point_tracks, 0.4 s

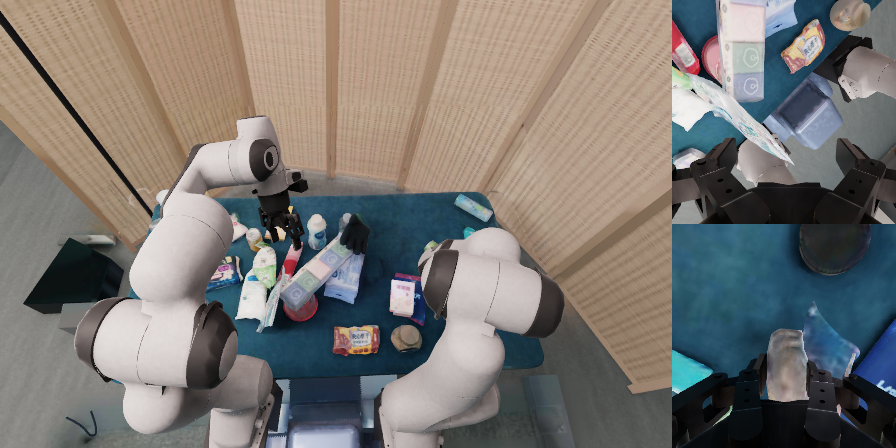R 398 233 1228, -1 54 84, -93 31 -20, 32. L -132 52 947, 17 88 44, 73 19 -66, 85. Camera 1210, 2 -54 -84
0: (462.4, 277.4, 1.127)
1: (458.2, 289.2, 1.233)
2: (445.2, 294.4, 1.222)
10: (275.2, 202.3, 0.894)
11: (299.2, 248.1, 0.913)
12: (273.9, 239.1, 0.982)

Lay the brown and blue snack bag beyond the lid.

0: (460.0, 280.5, 1.152)
1: (456.1, 291.5, 1.259)
2: (442.9, 296.8, 1.248)
10: (275.3, 202.3, 0.894)
11: (299.3, 248.1, 0.913)
12: (274.0, 239.1, 0.982)
